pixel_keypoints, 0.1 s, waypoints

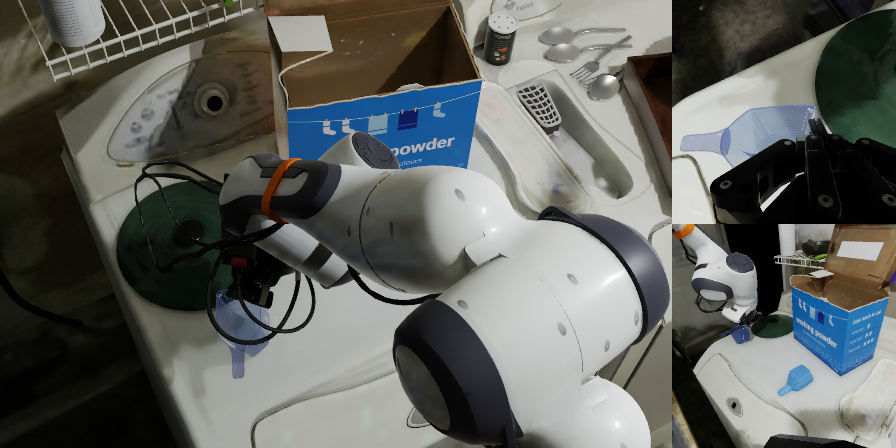R -140 94 1289, -55 51 66, -2 -80 60, 2. Camera 1193, 0 -57 -82

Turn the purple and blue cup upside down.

R404548461392617483391599479
